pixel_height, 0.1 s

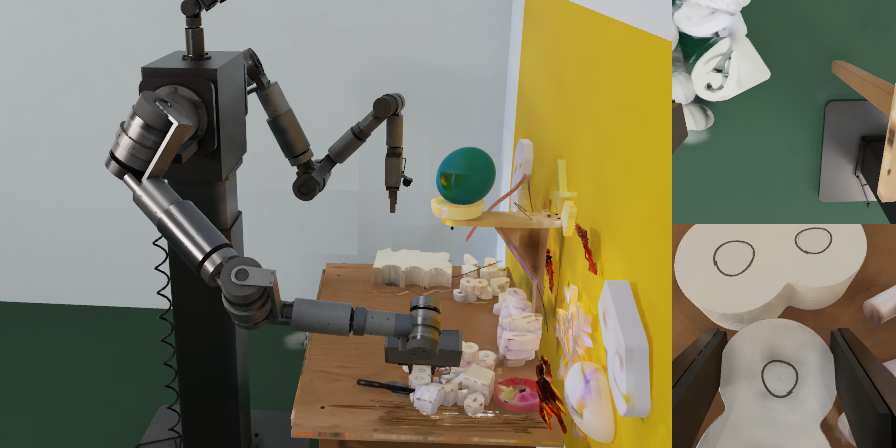R 182 872 1493, 7 78 62, 99 0 -11, 38. L 170 755 2242, 1 100 -4, -12 -4 -99, 80. Camera 896, 0 34 94, 100 0 0

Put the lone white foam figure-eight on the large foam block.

R422362038500500500494 L394204141
